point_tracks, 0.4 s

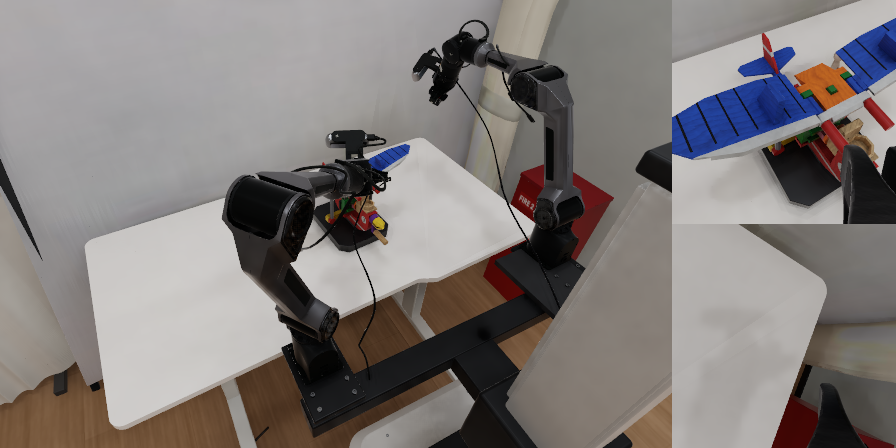R 316 -392 1241, 3 26 96, 55 -81 20, 38. L 37 -110 931, 0 -13 99, 100 -1 0, 15. Camera 840, 0 -73 -68
0: (448.7, 71.3, 1.125)
1: (434.6, 103.0, 1.235)
2: (444.2, 88.7, 1.247)
10: (354.3, 176.5, 0.812)
11: (359.5, 175.8, 0.931)
12: (344.3, 176.0, 0.931)

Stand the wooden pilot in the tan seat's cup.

0: (423.1, 96.4, 1.165)
1: (407.5, 130.3, 1.258)
2: (414.1, 117.8, 1.285)
10: (352.6, 212.7, 0.775)
11: (369.9, 207.2, 0.888)
12: (354.1, 204.5, 0.894)
